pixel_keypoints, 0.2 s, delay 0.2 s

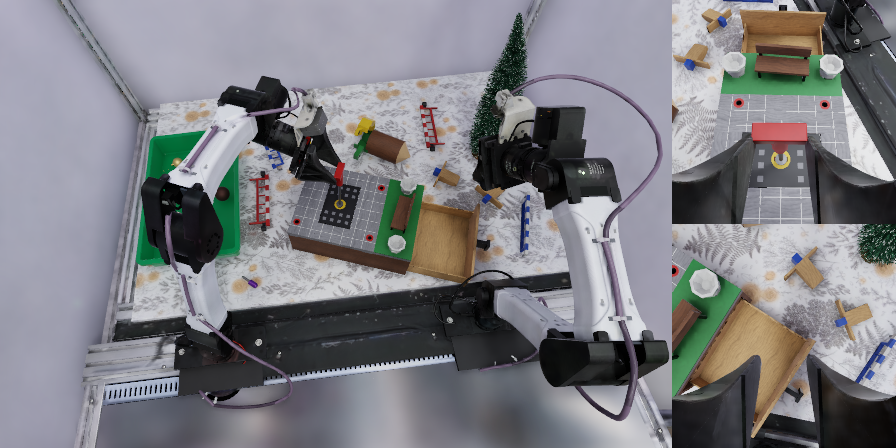R 305 -108 758, -22 -31 92, 95 -30 13, 39. L -3 -114 785, 93 35 14, -25 85 -46, 41. Camera 881, -2 -46 -89

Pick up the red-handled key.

R689439500635428499663414500 L443388496496426509498415484
